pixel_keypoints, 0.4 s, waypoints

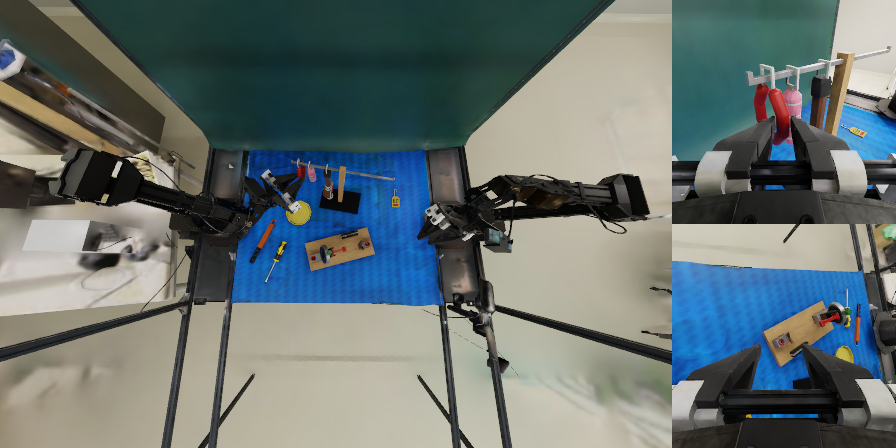R 258 43 534, -55 60 58, -83 -31 -47, 44. L -117 -151 607, 75 -65 12, 66 73 -15, 11. Camera 802, 0 -20 -98

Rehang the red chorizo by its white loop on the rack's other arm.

R630483501598528504582517498 L431461491464432493460425490
